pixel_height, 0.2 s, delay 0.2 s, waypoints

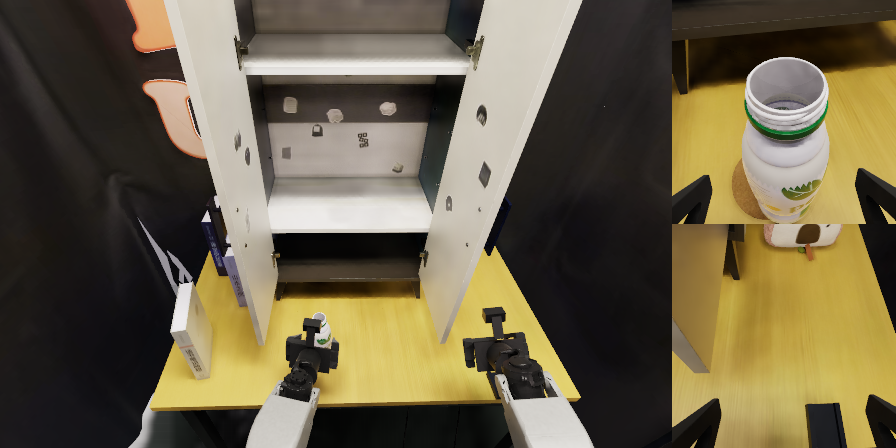R 372 741 445, 13 63 77, 98 -19 -1, 89. L -51 823 497, 14 47 87, 99 0 -16, 89. Base. Camera 975, 0 64 77, 100 0 0

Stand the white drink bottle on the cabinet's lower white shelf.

R487341233500500500499 L318337139501498500501
